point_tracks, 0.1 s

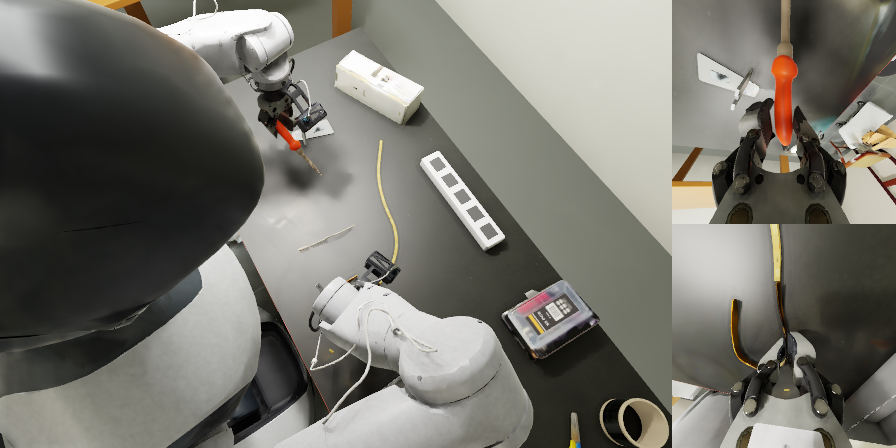R 61 193 957, 17 18 97, 78 58 -24, 3. L -139 -233 1038, 1 50 86, -64 67 -38, 24. Camera 970, 0 -39 -92
0: (356.5, 311.0, 0.841)
1: (359.1, 306.6, 0.960)
2: (367.2, 313.0, 0.954)
10: (272.3, 91.0, 0.934)
11: (272.8, 134.3, 1.029)
12: (285.3, 123.8, 1.046)

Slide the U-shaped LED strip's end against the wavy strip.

0: (356.4, 310.9, 0.841)
1: (359.6, 306.9, 0.960)
2: (366.6, 312.5, 0.955)
10: (287.1, 98.7, 0.926)
11: (289.2, 139.0, 1.025)
12: (295.3, 134.6, 1.032)
